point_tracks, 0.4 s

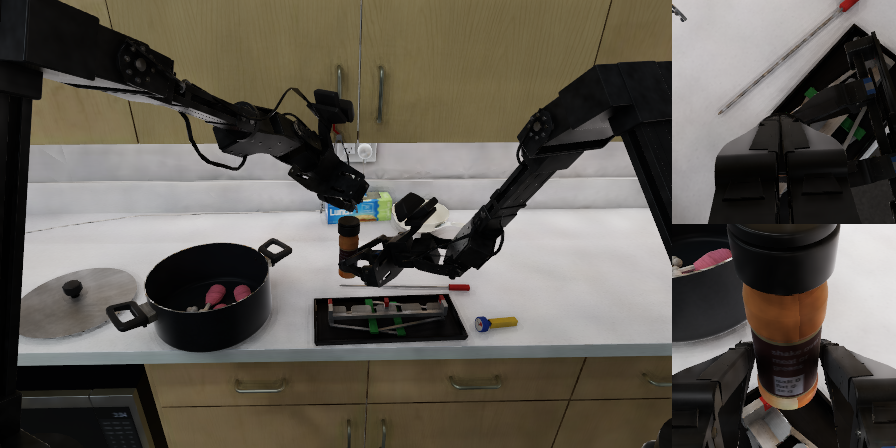R 26 68 808, -80 3 60, 54 -39 74, 37. L 25 -32 759, 49 39 78, 72 32 -61, 0. Camera 591, 0 -88 -47
0: (405.7, 260.9, 0.736)
1: (341.7, 266.5, 0.787)
2: (357.2, 252.9, 0.830)
10: (314.9, 173.7, 0.665)
11: (354.0, 207.7, 0.753)
12: (345.8, 204.4, 0.765)

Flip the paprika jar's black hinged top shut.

0: (405.7, 260.5, 0.737)
1: (346.9, 261.6, 0.801)
2: (352.3, 256.8, 0.816)
10: (315.0, 177.3, 0.668)
11: (353.9, 210.9, 0.756)
12: (345.6, 207.6, 0.768)
